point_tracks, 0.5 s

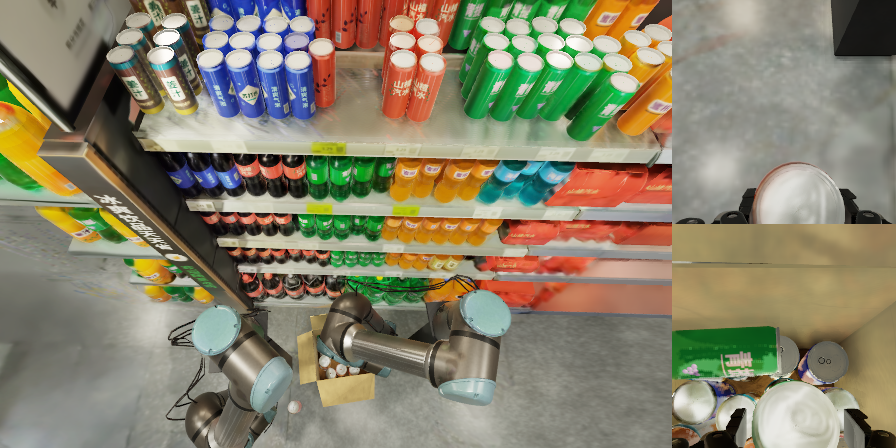R 63 600 1636, -4 21 98, 98 -16 7, 70. L -376 933 1630, -2 21 98, 100 -6 3, 57. Camera 2001, 0 -45 -89
0: (351.0, 350.0, 1.519)
1: (339.9, 347.8, 1.633)
2: (358.0, 344.5, 1.639)
10: (253.8, 424.1, 1.512)
11: (267.1, 414.3, 1.631)
12: (251.2, 415.5, 1.628)

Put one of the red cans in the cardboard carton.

0: (351.2, 355.3, 1.440)
1: (339.7, 350.9, 1.556)
2: (358.6, 347.5, 1.561)
10: (257.2, 424.9, 1.421)
11: (266.2, 413.7, 1.540)
12: (258.0, 415.0, 1.537)
